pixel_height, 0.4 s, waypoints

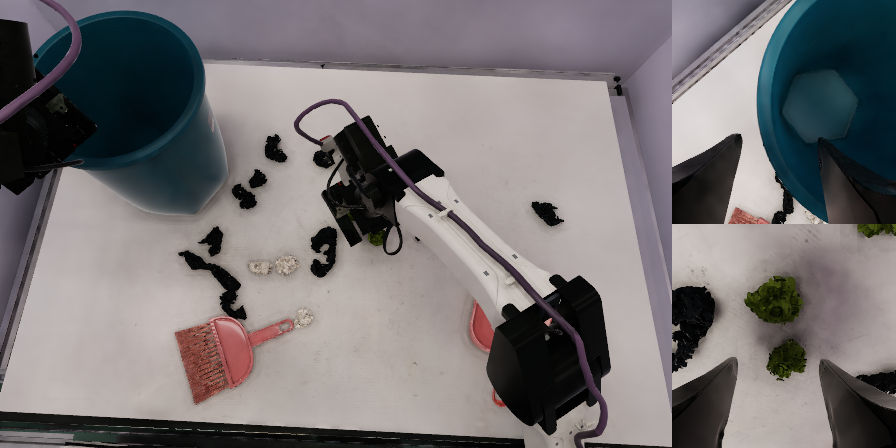R 62 720 256, -14 96 25, 85 -1 52, 64. L -350 465 271, -51 65 57, 69 -9 72, 60. Camera 763, 0 94 34, 100 -1 0

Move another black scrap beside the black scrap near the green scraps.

R371219076502499502501 L044141298500498502499
